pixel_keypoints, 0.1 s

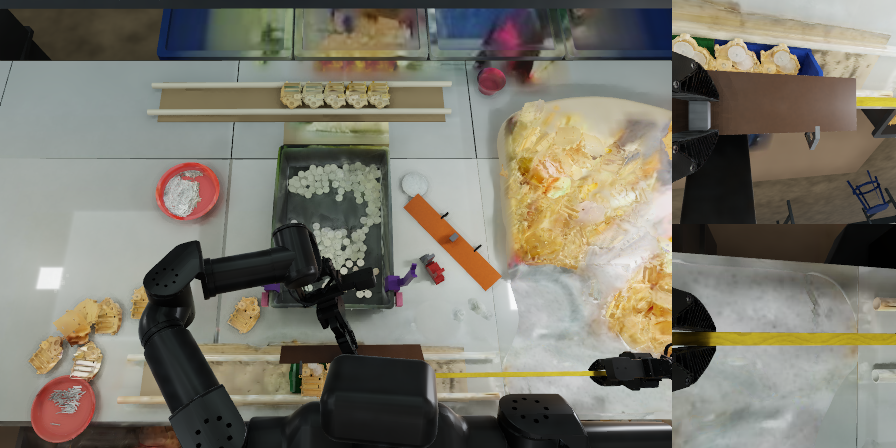R 679 390 1237, -26 34 90, -1 -94 35, 12. L 39 310 1167, 39 83 40, 1 43 -90, 26. Camera 1389, 0 -35 -94

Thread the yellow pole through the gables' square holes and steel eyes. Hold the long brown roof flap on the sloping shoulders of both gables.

R796718500759728502757717498 L498636521517694531516686510
